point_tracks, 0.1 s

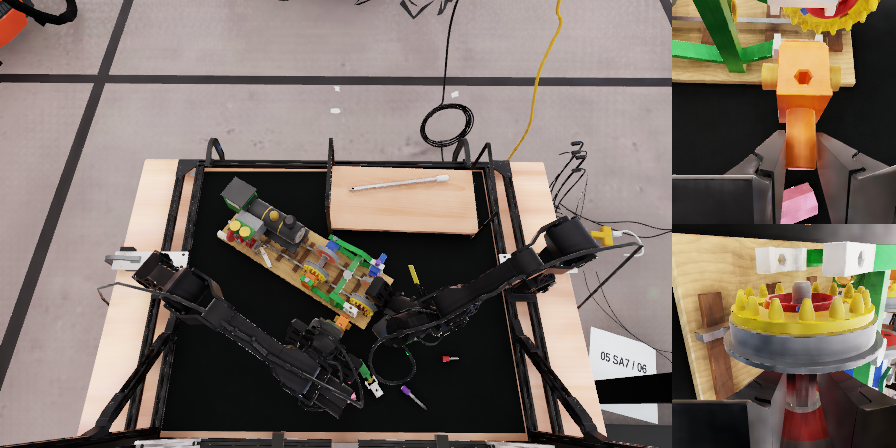R 84 178 988, -65 -14 75, -53 -62 -58, 16. L -5 267 957, 35 -18 92, 84 48 -23, 15. Camera 1043, -1 -41 -91
0: (409.1, 311.5, 0.898)
1: (374.0, 300.6, 0.998)
2: (367.0, 293.0, 0.978)
10: (313.4, 361.8, 0.847)
11: (340.0, 340.7, 0.953)
12: (327.6, 332.7, 0.961)

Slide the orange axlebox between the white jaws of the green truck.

0: (407.0, 310.9, 0.900)
1: (370.4, 298.5, 0.995)
2: (366.5, 294.3, 0.984)
10: (313.2, 361.8, 0.847)
11: (337.3, 339.0, 0.955)
12: (330.2, 334.4, 0.960)
